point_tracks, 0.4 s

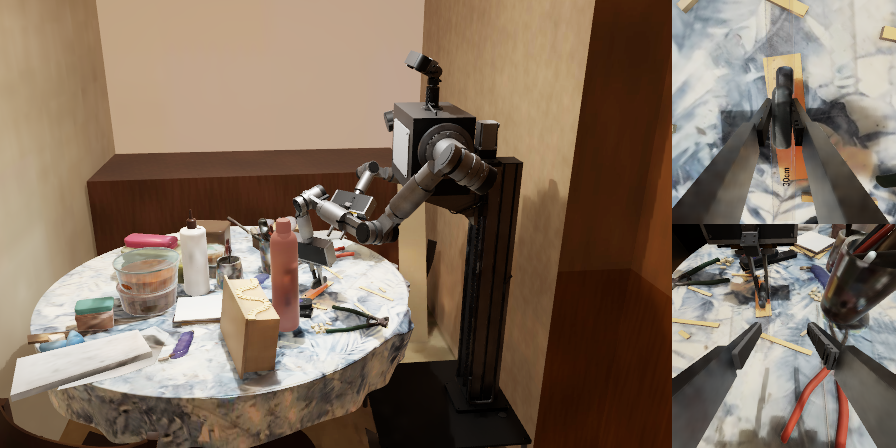R -2 38 2132, -45 81 -37, -81 -20 55, 48. L -58 189 2003, 17 80 57, 83 19 -52, 18. Camera 892, 0 -94 -34
0: (350.5, 207.8, 2.177)
1: (343.2, 236.8, 2.114)
2: (327.8, 232.8, 2.151)
10: (311.6, 252.7, 1.935)
11: (323.2, 281.9, 1.994)
12: (314.0, 279.2, 2.013)

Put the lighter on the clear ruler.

10: (311.5, 252.8, 1.935)
11: (325.5, 282.6, 1.989)
12: (311.7, 278.5, 2.019)
